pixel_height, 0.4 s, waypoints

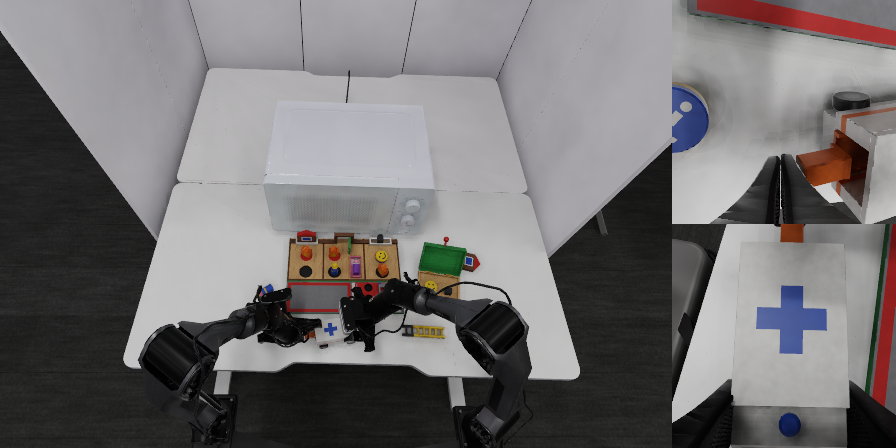R 53 1029 311, -51 86 -9, -18 0 98, 54. L -70 1035 289, 31 95 5, 94 -31 16, 0. Camera 1073, 2 85 52, 100 -2 0

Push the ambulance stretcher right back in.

R347328042500500500514 L300337038500500500506
